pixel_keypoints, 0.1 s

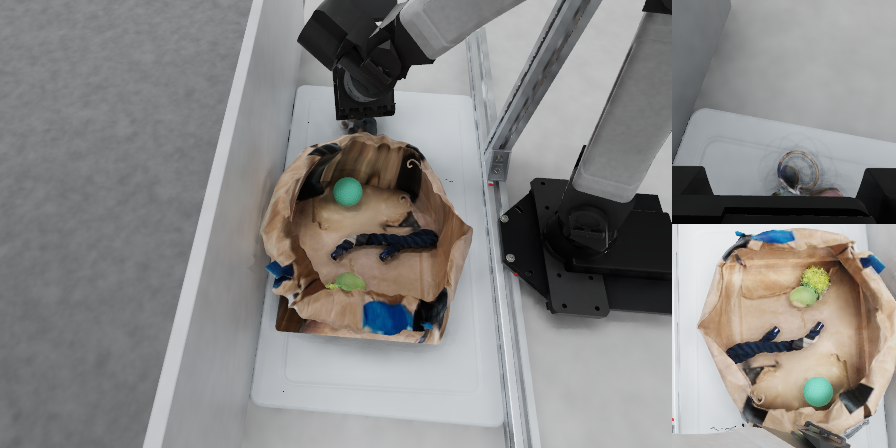R 38 -179 682, -5 -24 97, 100 -9 3, 33. Camera 551, 1 -46 -89

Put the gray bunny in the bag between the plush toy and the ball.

R550265352523290380537287381
